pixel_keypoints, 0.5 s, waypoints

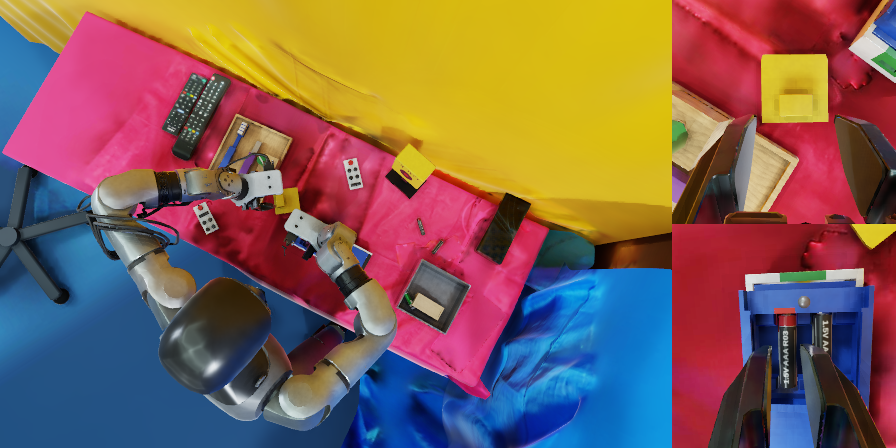R -53 40 1090, -36 6 93, 51 -83 25, 15. L -146 -63 1084, 49 8 87, 11 98 -16, 44. Camera 1131, 0 -14 -99

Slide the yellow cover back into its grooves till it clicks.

R495519441473530448480514447 L399446500436481500434435500
